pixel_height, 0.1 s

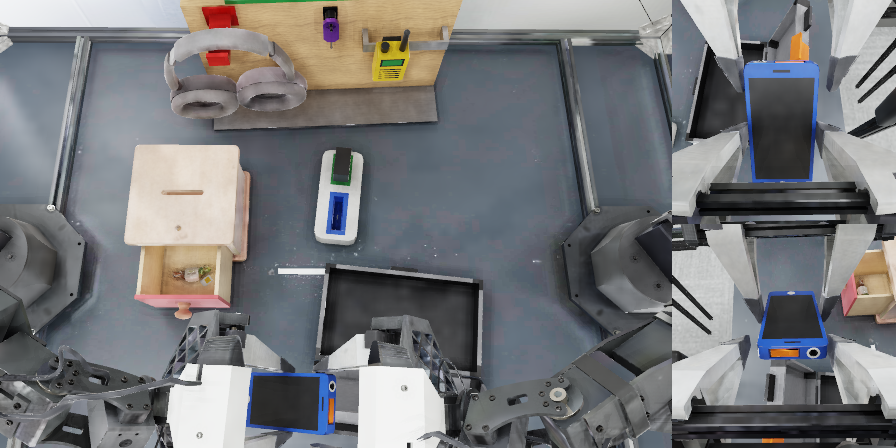R -7 494 -21, -78 63 1, 3 1 100, 62. L -50 517 -16, 74 68 -3, -3 0 -100, 52. Camera 792, 1 96 30, 100 -1 0

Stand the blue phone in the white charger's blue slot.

R318405294500501500501 L278401275500500500484
